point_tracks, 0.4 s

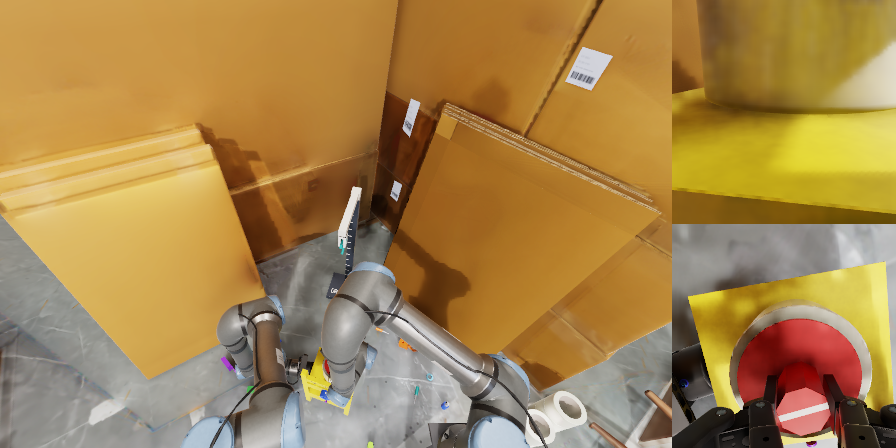R -3 608 1235, -2 70 72, 90 33 -30, 33. L -7 718 1347, 99 11 -8, -13 71 -70, 27. Camera 1576, 2 -70 -72
0: (335.8, 352.4, 1.149)
1: (329.8, 359.7, 1.243)
2: (340.7, 365.4, 1.227)
10: (310.0, 370.2, 1.357)
11: (334.0, 379.2, 1.331)
12: (335.3, 368.7, 1.363)

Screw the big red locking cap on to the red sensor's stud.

0: (336.0, 352.1, 1.148)
1: (333.5, 360.9, 1.238)
2: (337.3, 363.7, 1.230)
10: (310.0, 370.2, 1.357)
11: (334.3, 376.1, 1.340)
12: (334.9, 371.6, 1.354)
